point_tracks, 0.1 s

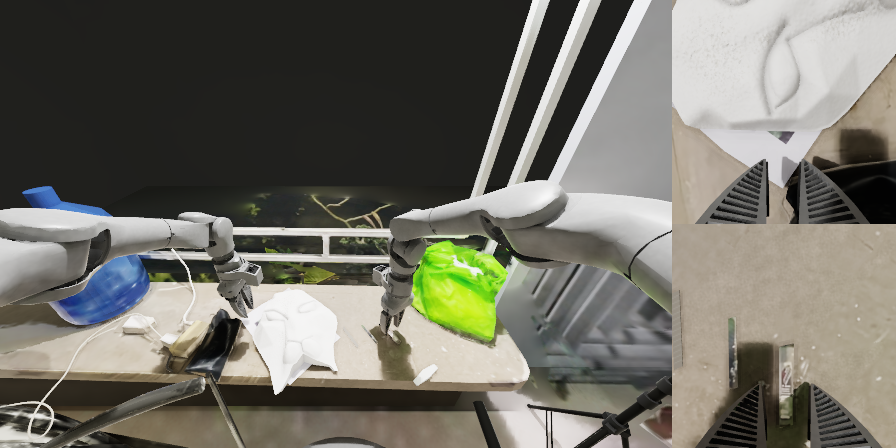R 185 348 783, 0 86 50, 84 -28 47, 43. L -308 298 800, 7 85 53, -18 53 -83, 30. Base. Camera 732, 0 -86 -50
0: (395.1, 302.0, 0.723)
1: (383.7, 331.2, 0.768)
2: (397.3, 322.2, 0.798)
10: (237.0, 285.7, 0.737)
11: (243.5, 316.4, 0.779)
12: (250.6, 304.3, 0.820)
base: (0.000, 0.000, 0.000)

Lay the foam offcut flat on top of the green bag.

0: (395.5, 299.7, 0.719)
1: (383.9, 329.2, 0.764)
2: (397.8, 320.1, 0.794)
10: (237.0, 285.7, 0.736)
11: (243.4, 316.4, 0.779)
12: (250.6, 304.2, 0.820)
